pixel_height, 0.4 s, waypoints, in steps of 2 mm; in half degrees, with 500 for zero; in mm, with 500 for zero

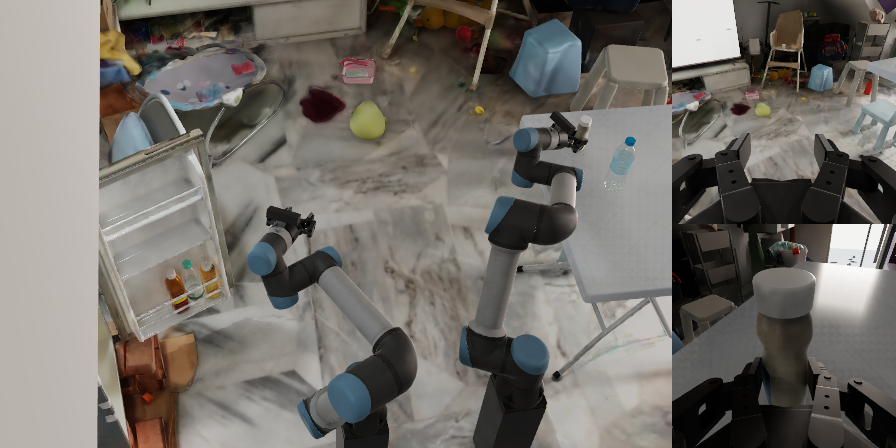R 824 1978 2056, 79 41 46, 50 2 -87, 38. L -105 1823 1576, 32 37 87, 94 0 -34, 57. Camera 2800, 0 76 65, 100 0 0

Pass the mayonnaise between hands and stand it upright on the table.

R578140406500500500469 L300214488500500500501
